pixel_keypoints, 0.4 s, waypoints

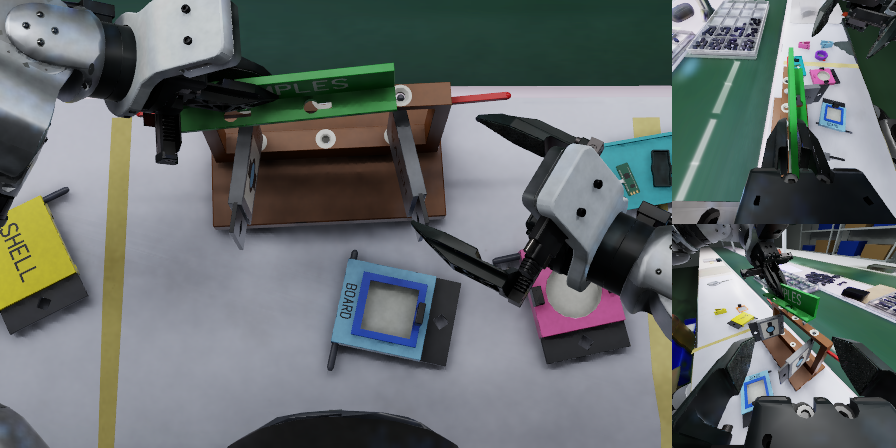R 83 -31 677, -82 -44 38, 53 -83 19, 82. L -49 -95 702, 80 6 60, 9 97 -22, 6. Camera 847, -1 -22 -98

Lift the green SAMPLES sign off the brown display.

L206342513377382500376341498
